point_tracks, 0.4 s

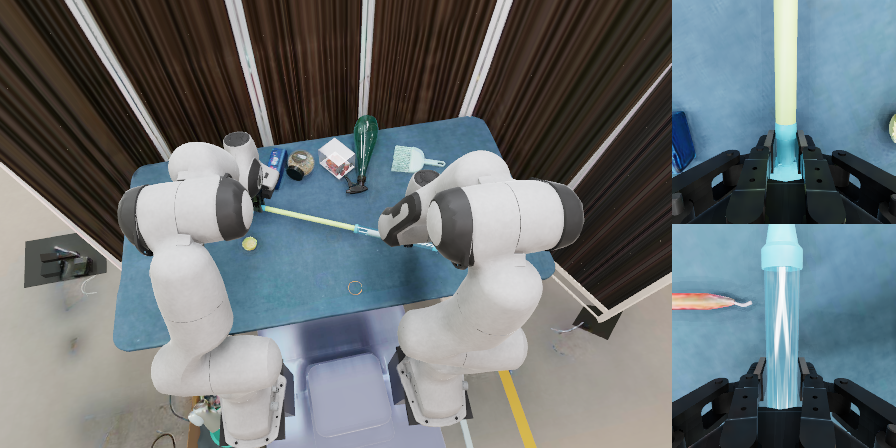R 233 48 1223, 1 49 87, -26 84 -47, 25. L -261 -63 1297, 2 51 86, -26 83 -48, 17. Camera 1146, -2 -49 -87
0: (414.1, 220.2, 1.119)
1: (409.1, 232.9, 1.234)
2: (406.8, 244.9, 1.212)
10: (252.8, 184.7, 1.193)
11: (258.1, 209.9, 1.288)
12: (261.9, 201.3, 1.305)

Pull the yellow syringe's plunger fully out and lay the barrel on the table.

0: (412.8, 221.3, 1.139)
1: (407.6, 236.9, 1.248)
2: (406.5, 242.2, 1.238)
10: (251.3, 185.9, 1.211)
11: (257.7, 208.3, 1.310)
12: (259.7, 203.6, 1.320)
